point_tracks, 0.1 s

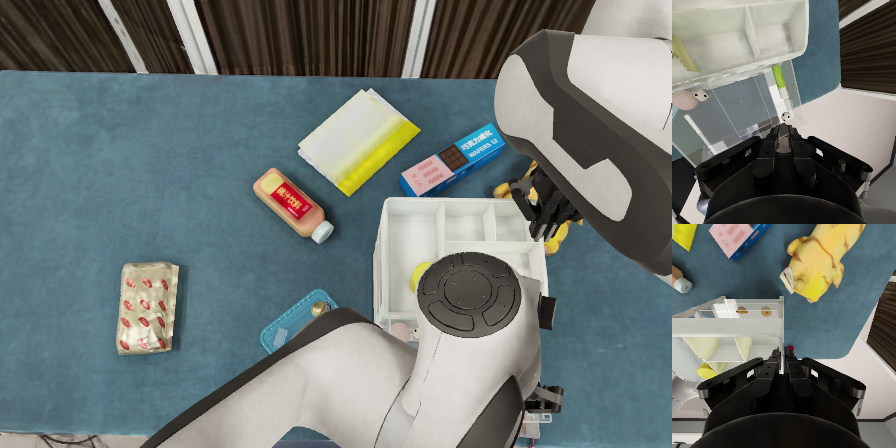R 275 5 653, 0 67 74, 100 2 -1, 5. L 203 211 597, 34 50 79, 87 14 -47, 14. Camera 852, -1 -37 -93
0: (576.6, 157.9, 0.563)
1: (534.1, 227.5, 0.653)
2: (553.1, 227.9, 0.652)
10: (495.1, 371.8, 0.502)
11: (518.5, 402.4, 0.590)
12: (489.7, 394.0, 0.605)

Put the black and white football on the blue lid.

0: (576.5, 157.7, 0.563)
1: (535.9, 227.5, 0.653)
2: (551.2, 227.8, 0.652)
10: (501.2, 374.3, 0.527)
11: (535.3, 402.6, 0.609)
12: (492.4, 396.0, 0.632)
